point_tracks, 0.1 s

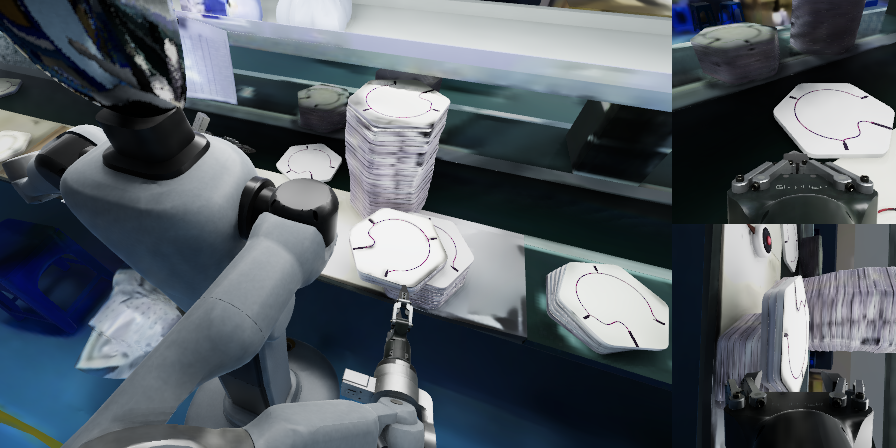R 144 169 715, 21 -51 84, 7 -85 -53, 72. L -315 -281 1230, 66 -2 75, 62 59 -52, 0. Camera 833, 0 -66 -75
0: (397.8, 344.0, 0.615)
1: (397.2, 314.3, 0.739)
2: (404.3, 284.5, 0.691)
10: (225.0, 145.3, 1.139)
11: (255.0, 151.8, 1.224)
12: (252.5, 149.3, 1.235)

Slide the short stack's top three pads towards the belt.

0: (392.6, 343.6, 0.622)
1: (394.2, 313.2, 0.745)
2: (401.1, 284.6, 0.695)
10: (224.7, 145.0, 1.140)
11: (254.7, 151.4, 1.225)
12: (252.2, 149.0, 1.236)
